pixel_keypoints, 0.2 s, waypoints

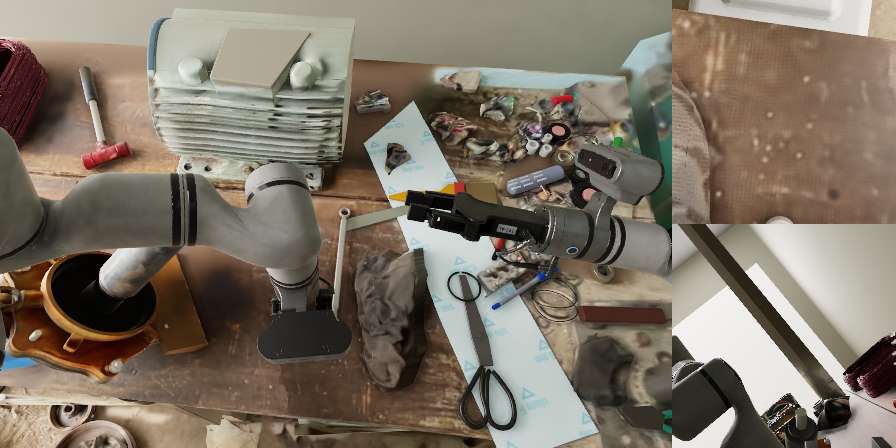R 97 -21 478, -98 -18 2, 9 -40 91, 37. L -49 149 645, 0 50 87, -100 5 -2, 22. Camera 648, 0 -50 -87

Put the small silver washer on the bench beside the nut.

R684502500585488495580460504 L462599488453641489482639490
